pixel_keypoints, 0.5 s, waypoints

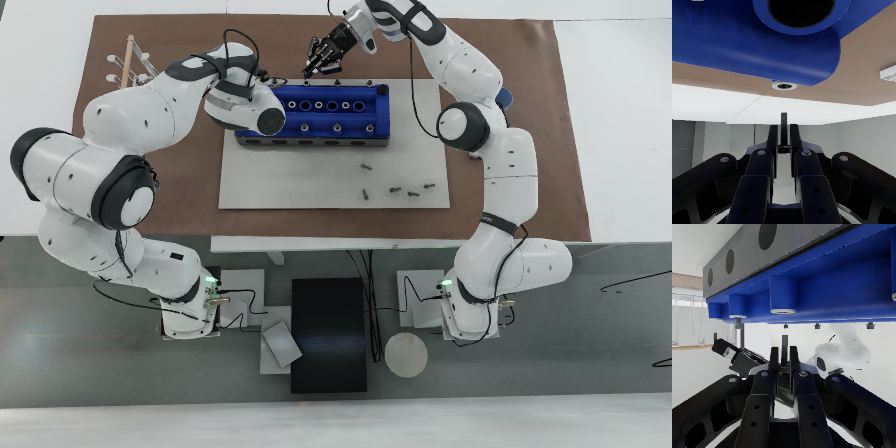R -83 -445 1188, -75 64 18, 60 77 -22, 12. L -278 -437 1180, -38 -59 71, -90 43 -13, 12. Camera 1149, 0 -29 -96

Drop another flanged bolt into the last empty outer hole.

R503234508471273507474280509 L416303508404282508410279506
